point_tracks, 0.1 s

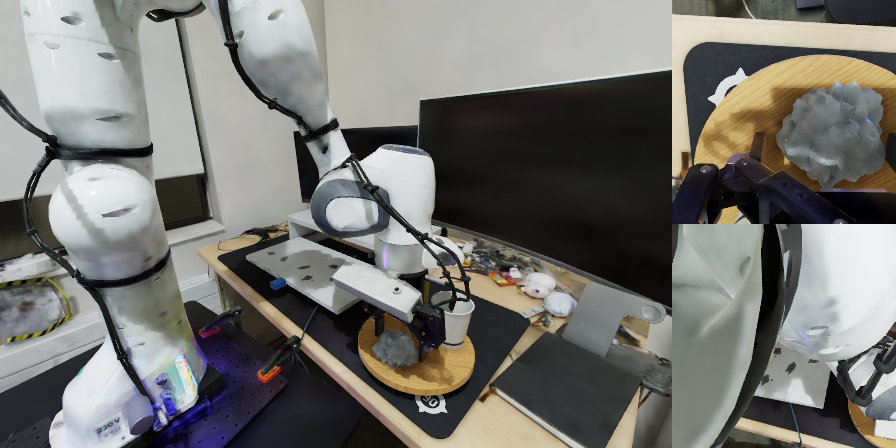R 115 220 521, 4 94 34, -70 -21 69, 88. Camera 449, -5 -94 -33
0: (402.1, 288.3, 0.480)
1: (427.4, 362.3, 0.484)
2: (376.2, 332.2, 0.558)

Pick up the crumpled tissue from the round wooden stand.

0: (402.0, 293.6, 0.485)
1: (427.1, 367.0, 0.488)
2: (376.2, 336.4, 0.562)
